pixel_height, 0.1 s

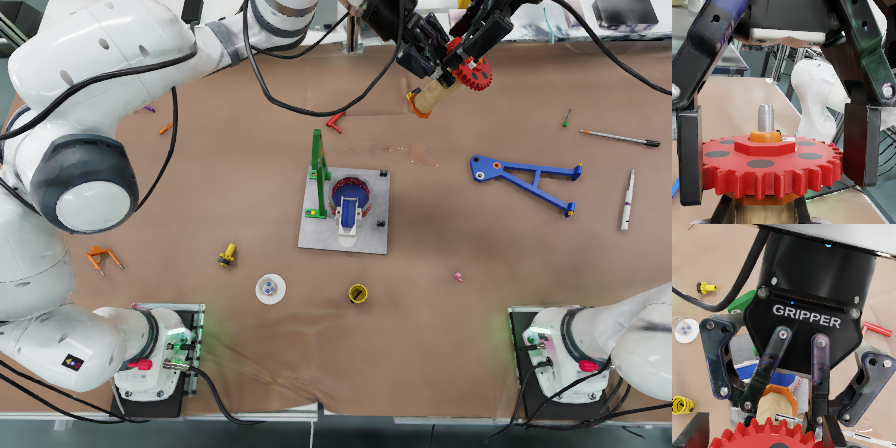R 174 408 433, -48 87 -1, 26 15 95, 71. L 180 455 425, 75 44 -50, -42 -26 -87, 36. Camera 930, -3 94 33, 100 3 0

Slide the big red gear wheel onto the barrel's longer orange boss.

R450051517500500501461 L449074475500500500464
